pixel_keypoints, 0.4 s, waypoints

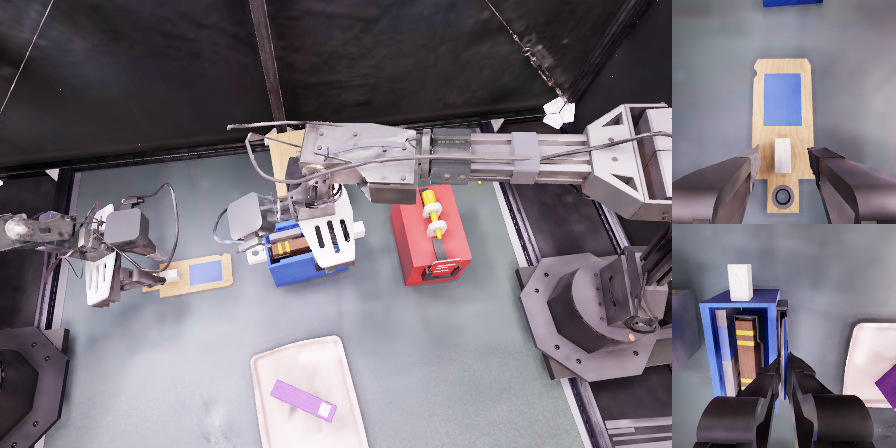R -9 24 618, 0 43 90, 26 87 -42, 3. L -293 73 712, 50 30 81, 17 89 -43, 33. Camera 732, 0 -44 -90

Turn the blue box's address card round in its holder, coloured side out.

R492466511493517508496533511 L259542514327592511328544513
